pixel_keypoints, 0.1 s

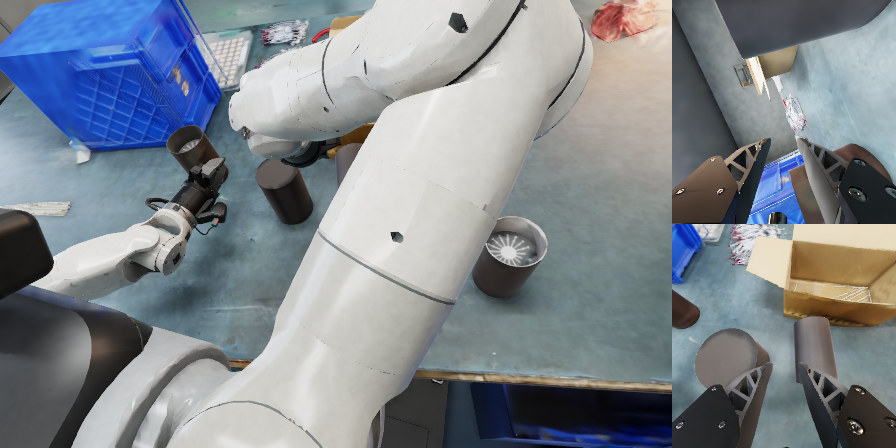R -52 -131 725, 13 4 99, 98 -13 -13, 34. L -273 -137 842, 34 -72 60, -20 57 80, 33. Camera 730, -18 -52 -84

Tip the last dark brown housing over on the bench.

R435405481437426484466417486 L356465500386427503385401497
